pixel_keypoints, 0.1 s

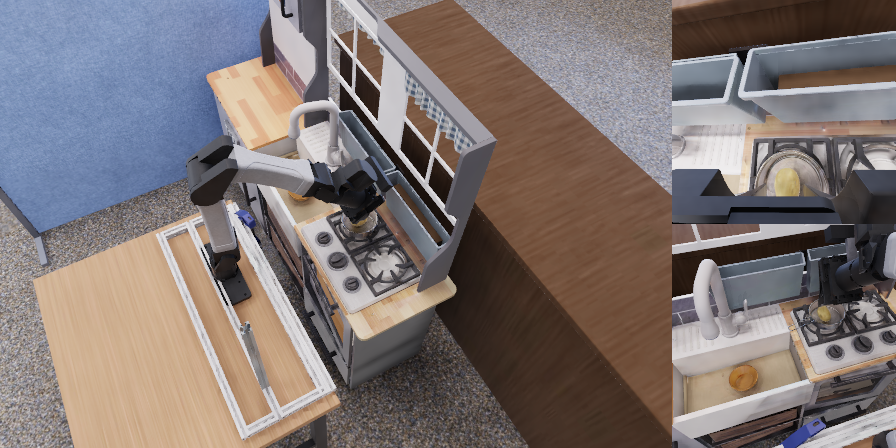R 61 -33 1393, 51 8 86, 47 80 -36, 42. Camera 1209, 0 -56 -83

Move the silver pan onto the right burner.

R502484487522477484532499488
